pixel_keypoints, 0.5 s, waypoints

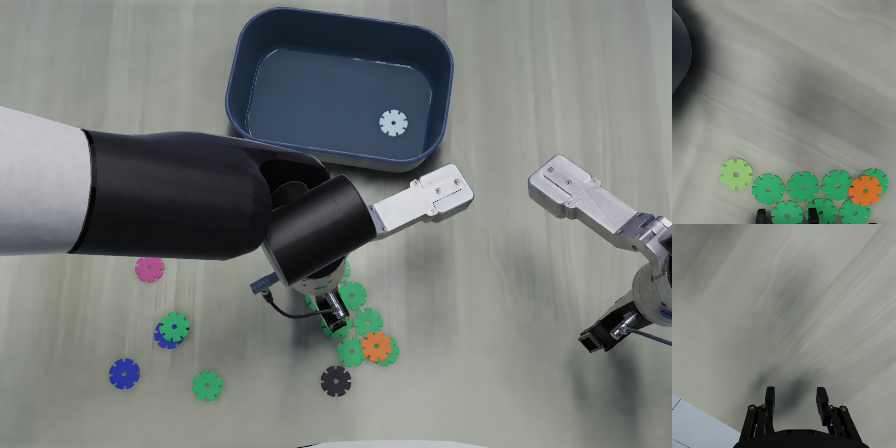R 274 96 783, 0 28 96, 77 -62 18, 42. L -18 76 855, 1 28 96, 50 83 -25, 43. Camera 858, -1 -28 -96

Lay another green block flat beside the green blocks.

R819609500749675500796611501 L453542479475623482444542483
